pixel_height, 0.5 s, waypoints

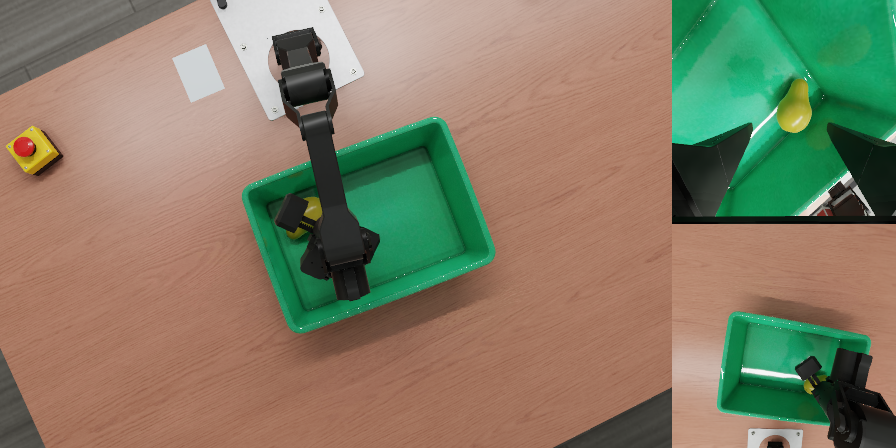R -35 1292 89, -22 96 18, -88 -27 39, 86. Camera 1401, 0 100 7, 100 0 0

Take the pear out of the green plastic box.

R312219046517503504500
